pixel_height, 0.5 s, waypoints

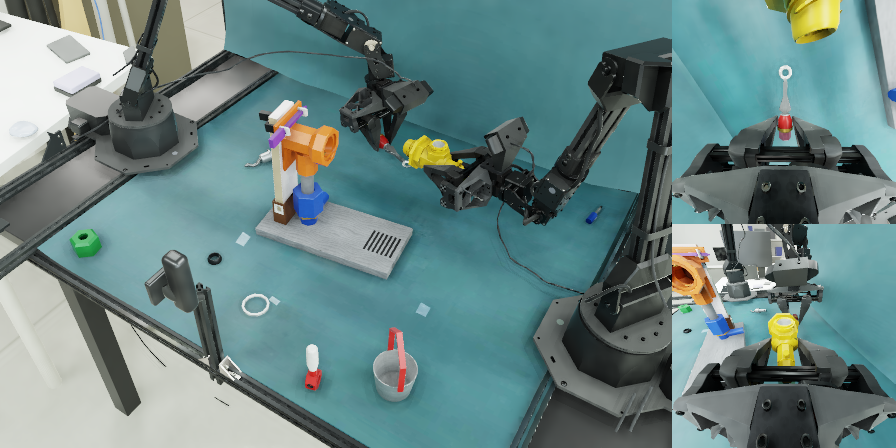R 180 686 885, -69 11 71, 72 1 70, 40. L 89 744 1028, 14 99 -9, -81 7 -59, 24. Camera 796, 0 69 73, 100 0 0

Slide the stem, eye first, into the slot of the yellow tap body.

R422156100500500500460 L354122071493490499476
